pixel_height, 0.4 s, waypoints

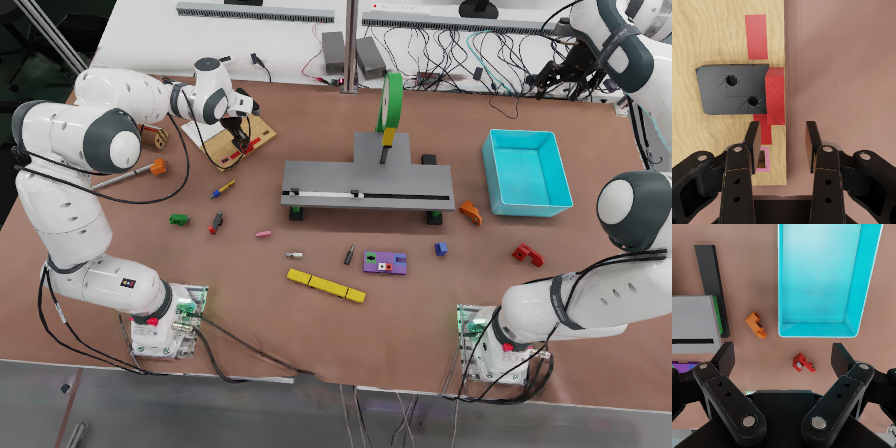R 593 686 674, 0 100 -8, 100 0 -4, 88. L -351 1023 788, 1 100 0, 66 -1 -75, 37. Camera 1113, 1 91 41, 100 -1 0

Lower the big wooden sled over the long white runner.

L243141083500498501499
